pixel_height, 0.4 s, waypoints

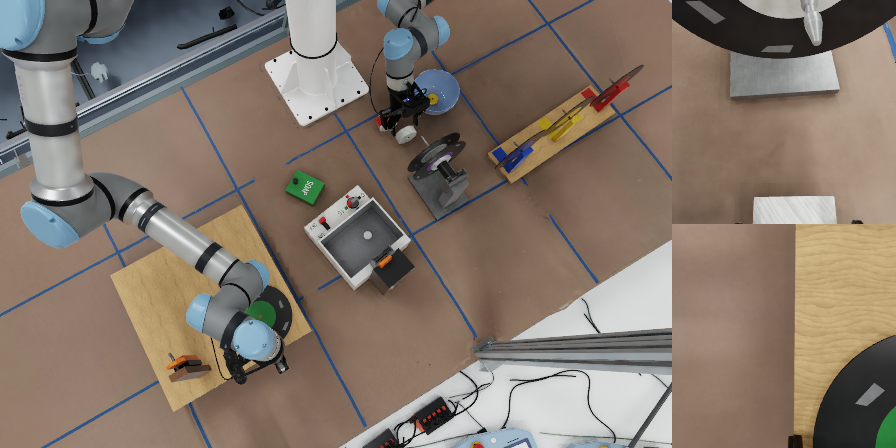R -159 1326 9, 2 100 -2, -50 3 86, 0. L 209 1393 674, 17 92 -35, -90 0 -44, 75. Camera 1445, 0 97 26, 100 0 0

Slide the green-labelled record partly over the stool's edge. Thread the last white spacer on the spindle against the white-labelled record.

R275345113500500500500 L405134032500500500461
